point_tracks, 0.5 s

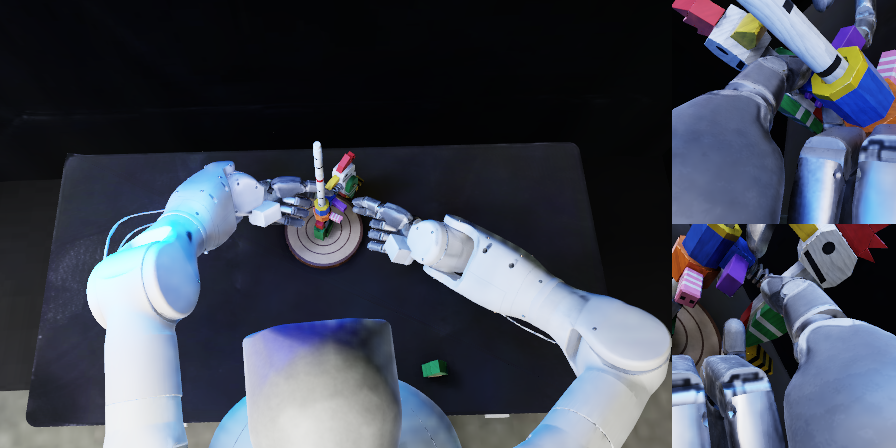R 42 -35 1179, -91 -37 19, -3 -39 -92, 26, tips -46 -76 201, -44 -111 200, -26 -75 100, -5 -78 94, 13 -85 83. L -11 -57 1190, 100 4 -1, -1 36 93, 18, tips -41 83 194, -42 110 195, -25 76 99, -4 79 94, 15 84 84. Camera 1231, -1 -36 -93
0: (414.1, 229.2, 1.156)
1: (357.3, 211.1, 1.200)
2: (357.3, 201.4, 1.157)
3: (-0.046, -0.076, 0.201)
4: (-0.044, -0.111, 0.200)
5: (-0.026, -0.075, 0.100)
6: (-0.005, -0.078, 0.094)
7: (0.013, -0.085, 0.083)
10: (270.1, 193.1, 1.191)
11: (330.3, 199.1, 1.207)
12: (330.3, 191.4, 1.172)
13: (-0.041, 0.083, 0.194)
14: (-0.042, 0.110, 0.195)
15: (-0.025, 0.076, 0.099)
16: (-0.004, 0.079, 0.094)
17: (0.015, 0.084, 0.084)

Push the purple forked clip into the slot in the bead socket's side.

0: (415.2, 229.6, 1.155)
1: (358.2, 211.9, 1.200)
2: (358.3, 201.6, 1.155)
3: (-0.046, -0.077, 0.200)
4: (-0.044, -0.110, 0.200)
10: (270.4, 192.0, 1.191)
11: (330.5, 201.0, 1.215)
12: (330.6, 189.8, 1.165)
